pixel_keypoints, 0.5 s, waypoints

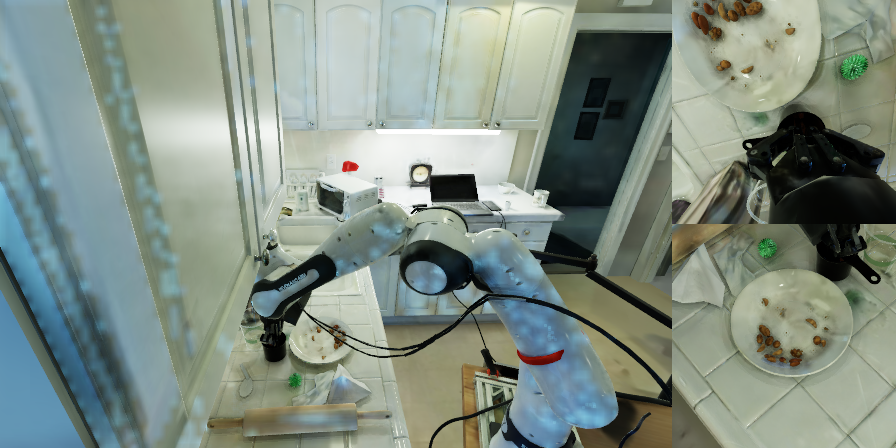R -188 375 994, 0 91 41, -24 40 -89, 7. Camera 792, 0 -91 -41

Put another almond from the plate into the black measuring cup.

R436633498442673505437687491
